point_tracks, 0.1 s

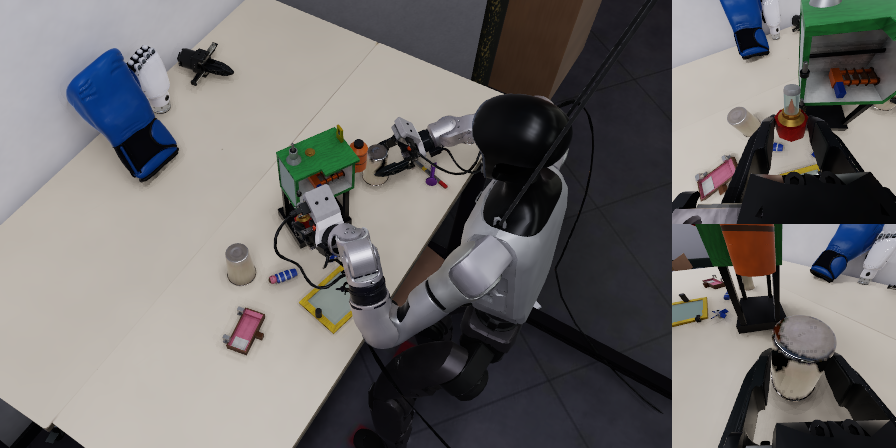R 87 -134 1512, -91 40 10, -29 -80 53, 53. L -60 -4 1293, -51 -27 82, 83 -39 39, 35. Camera 1237, 0 -56 -83
0: (425.6, 141.2, 1.500)
1: (380.7, 176.0, 1.492)
2: (370.0, 151.1, 1.531)
10: (336.9, 240.5, 1.195)
11: (316.7, 216.3, 1.304)
12: (292.0, 227.5, 1.282)

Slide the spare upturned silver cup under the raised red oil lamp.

0: (428.7, 146.6, 1.504)
1: (384.2, 179.0, 1.501)
2: (377.7, 168.3, 1.517)
10: (360.7, 234.9, 1.200)
11: (347.7, 213.0, 1.311)
12: (337.8, 215.8, 1.308)
